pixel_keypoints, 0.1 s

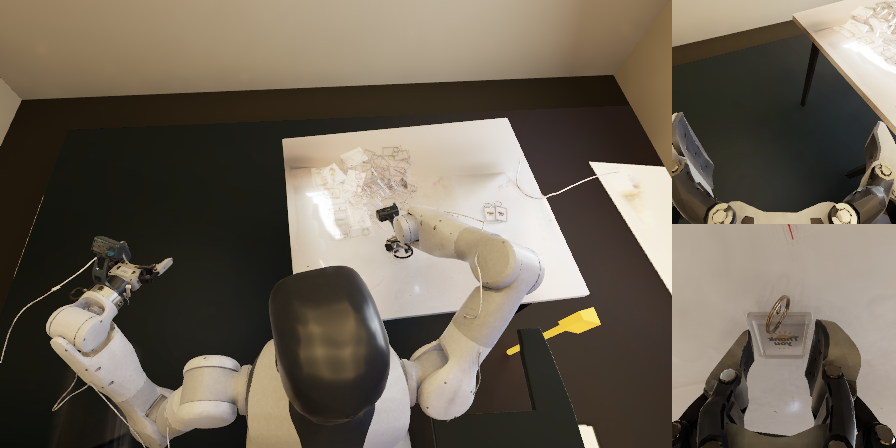R 201 80 1276, -6 30 95, 95 -29 15, 44. L -482 69 1005, 33 -65 68, 94 27 -20, 126. Camera 1206, -1 -47 -88

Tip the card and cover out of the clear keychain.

R576527495557538498572530498
